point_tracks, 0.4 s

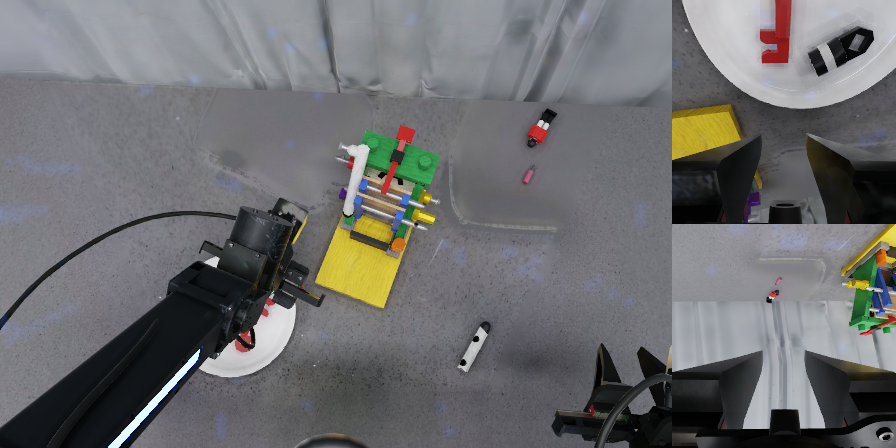R 280 131 474, 8 -58 81, -100 -8 4, 37. L -90 61 709, 8 -7 99, -89 -45 4, 38. Camera 768, 0 -31 -95
0: (686.3, 484.3, 0.376)
1: (653.9, 361.9, 0.473)
2: (593.9, 356.7, 0.475)
10: (252.9, 281.3, 0.590)
11: (256.2, 257.1, 0.710)
12: (291.4, 274.9, 0.708)

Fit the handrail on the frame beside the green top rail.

0: (686.3, 484.4, 0.376)
1: (654.1, 361.9, 0.472)
2: (593.6, 356.6, 0.475)
10: (226.4, 307.2, 0.588)
11: (226.8, 308.9, 0.706)
12: (261.3, 328.0, 0.698)
